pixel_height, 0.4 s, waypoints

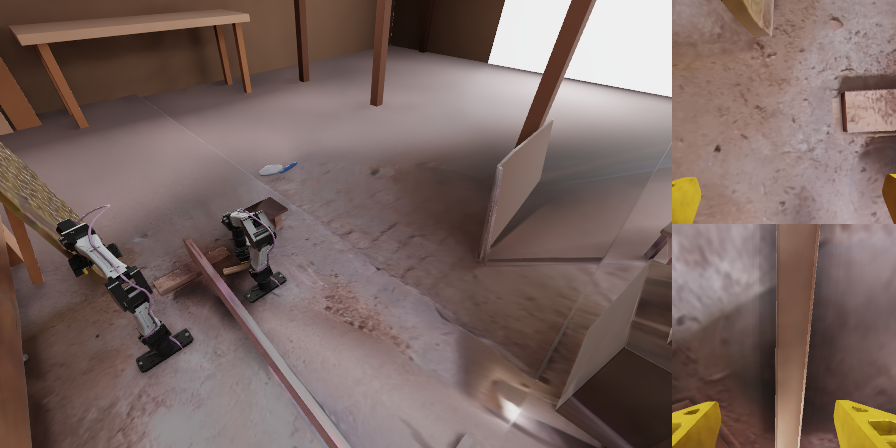R -451 1098 1101, -2 100 2, 37 3 -93, 59. L -882 869 827, -30 88 36, 74 -3 67, 94. Camera 1176, 0 63 78, 100 0 0

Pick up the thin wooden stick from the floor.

R245257076497502497499
